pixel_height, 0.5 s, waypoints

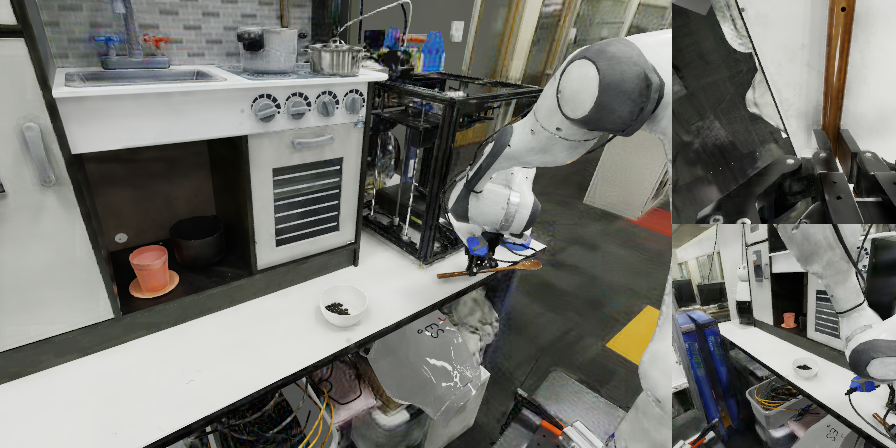R 407 602 857, -5 99 16, -24 -17 96, 13. Camera 626, 2 48 88, 100 -4 0

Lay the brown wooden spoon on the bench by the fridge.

R478251110502490501487
